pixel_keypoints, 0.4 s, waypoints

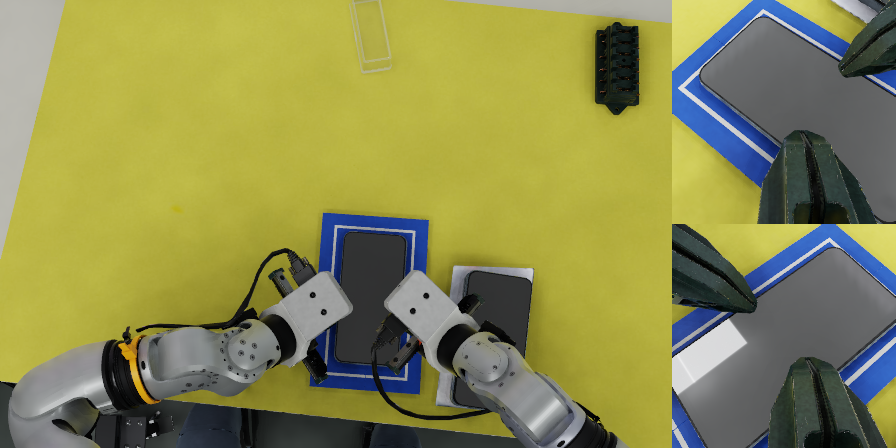R 66 90 941, -54 -33 78, 67 -73 15, 0. L 6 89 945, 63 -26 73, 55 82 -18, 0. Camera 976, 0 -20 -98

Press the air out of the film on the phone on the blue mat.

R632691514557630513569610513 L432674513512628510499600511
